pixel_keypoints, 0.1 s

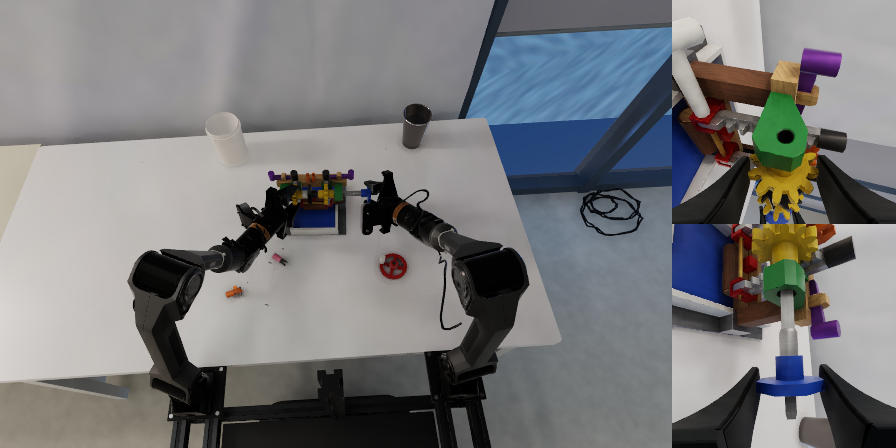R 87 -80 1007, -50 -41 76, -2 -87 -49, 46. L -112 -69 1002, 51 -65 57, -5 -68 -73, 53. Camera 979, -3 -49 -87

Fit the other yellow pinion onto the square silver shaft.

R557481501530459489530449511 L429505502456453517458466487
